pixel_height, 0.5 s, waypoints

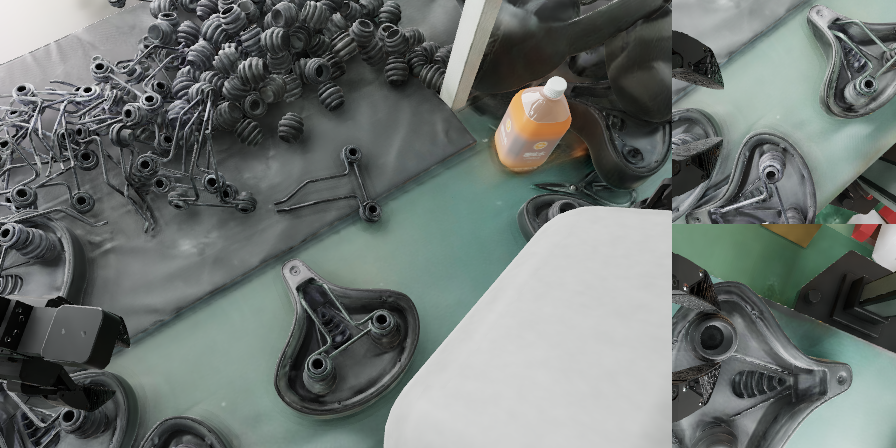R 483 778 300, -21 94 -26, -79 -1 61, 50. L -267 644 100, 25 97 -4, -14 0 -99, 50. Camera 873, 0 91 41, 100 0 0

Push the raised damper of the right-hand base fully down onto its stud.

R637254097493499512459 L116367229500500500499
